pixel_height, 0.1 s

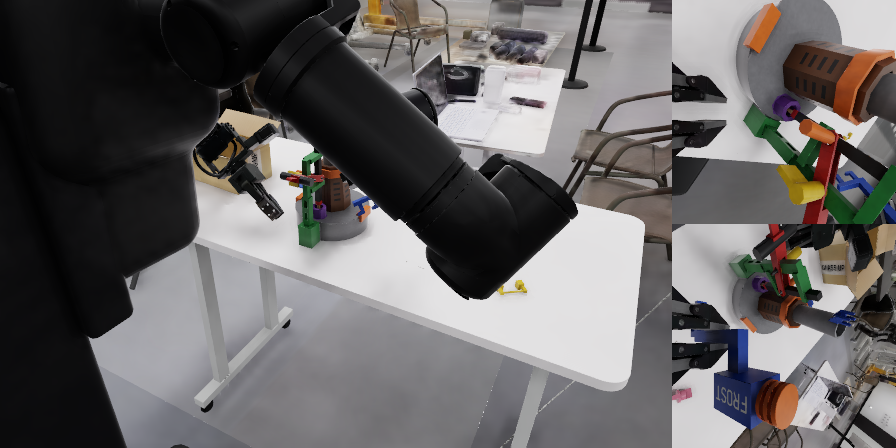R 57 427 867, 10 61 78, 92 -36 17, 14. L -145 575 994, 63 65 -42, -16 -43 -89, 20. Camera 631, 0 52 85, 100 1 0

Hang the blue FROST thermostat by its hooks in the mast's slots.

R367178201504490484486 L274212056500500500499
